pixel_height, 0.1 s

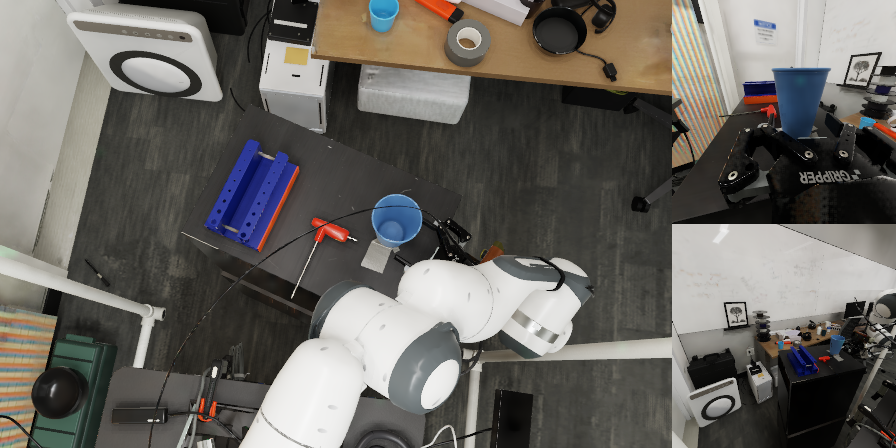R 139 1199 260, -83 0 56, 56 2 83, 88. Camera 1257, 0 97 23, 100 0 0

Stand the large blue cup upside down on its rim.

R393226061502502499499
